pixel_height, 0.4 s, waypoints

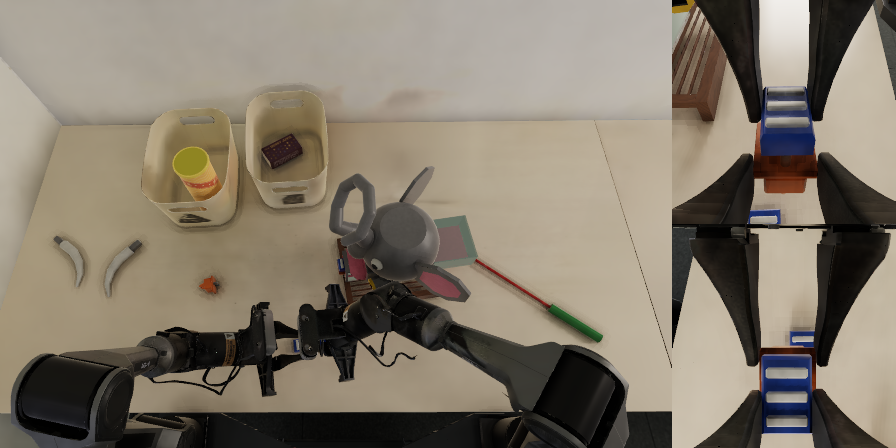R -37 808 140, -47 88 -7, -15 0 99, 25. L -77 827 135, 84 53 13, 15 1 -99, 33. Camera 915, -1 91 42, 100 1 0

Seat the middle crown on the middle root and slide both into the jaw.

R321341101500500500493 L301346089500500500493
